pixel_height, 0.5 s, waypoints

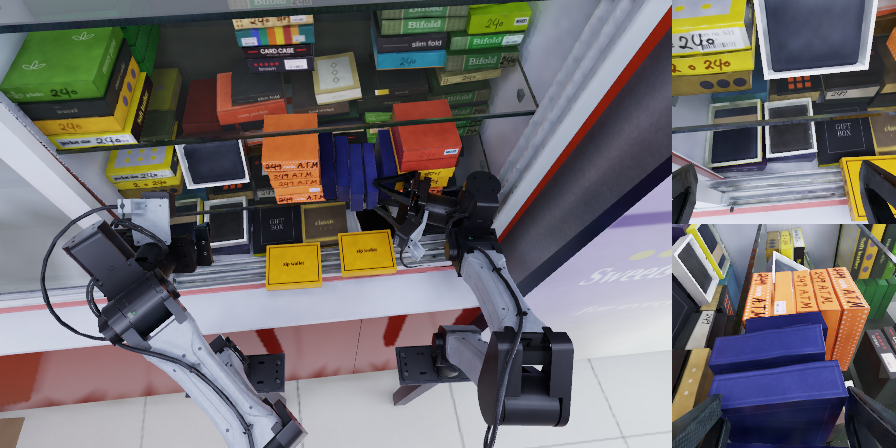R 78 617 419, -96 1 29, 0 -100 3, 67. L -280 582 326, -5 53 85, 100 2 5, 97. Camera 896, -1 87 50, 100 1 0

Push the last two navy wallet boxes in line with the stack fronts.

R377202275501492501531 L177229314500500500501
